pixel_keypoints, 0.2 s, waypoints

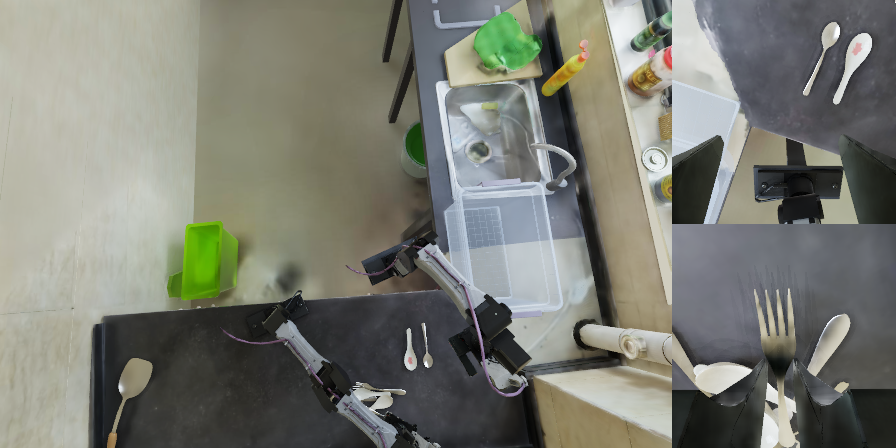R 174 649 1231, 15 23 96, -44 89 -14, 19. L 372 321 1012, 19 57 80, -90 42 -8, 87. Camera 1348, 0 -17 -99

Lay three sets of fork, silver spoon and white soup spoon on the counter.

R550813466555794466552803467 L639651500618687500651661500
